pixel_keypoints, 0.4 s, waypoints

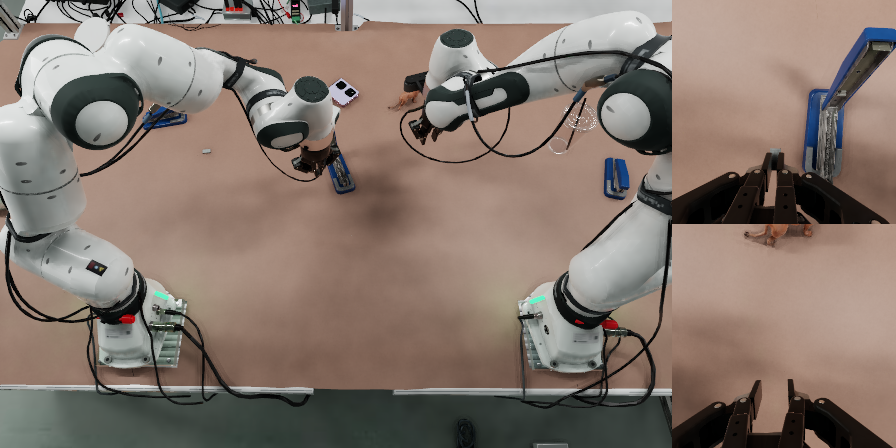R 260 -240 1258, 1 42 91, 95 -28 12, 32. L -50 -145 1233, 1 38 93, 94 -33 12, 10. Camera 1137, -1 -42 -91

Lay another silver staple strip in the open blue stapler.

R600332500582378500601369500 L502382506506420501500423502
